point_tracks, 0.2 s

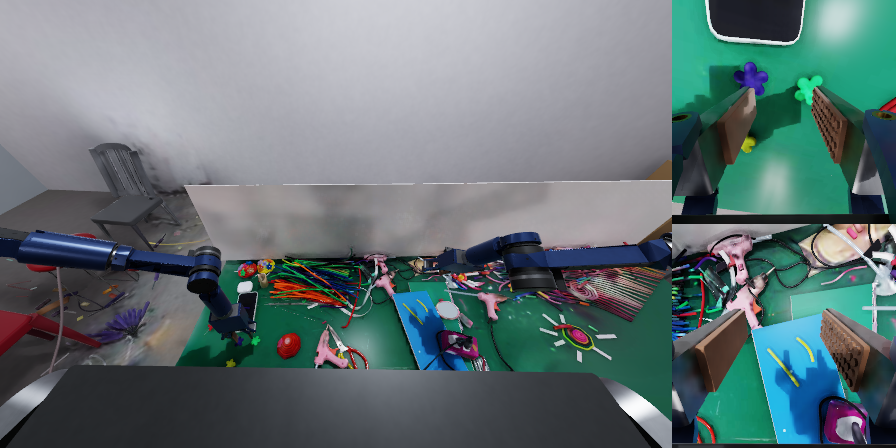R 328 158 726, -12 38 92, 98 19 5, 52. L -310 379 720, 0 74 68, 97 -15 17, 41. Base. Camera 822, 1 -74 -67
0: (454.8, 263.1, 0.616)
1: (422.5, 268.6, 0.725)
2: (442.8, 272.3, 0.728)
10: (232.1, 321.3, 0.639)
11: (253.1, 334.5, 0.725)
12: (234.1, 338.8, 0.715)
base: (0.000, 0.000, 0.000)

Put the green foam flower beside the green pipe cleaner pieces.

0: (454.9, 263.1, 0.616)
1: (422.5, 268.6, 0.725)
2: (443.0, 272.4, 0.728)
10: (237.4, 319.2, 0.641)
11: (257.7, 333.7, 0.725)
12: (238.8, 335.9, 0.719)
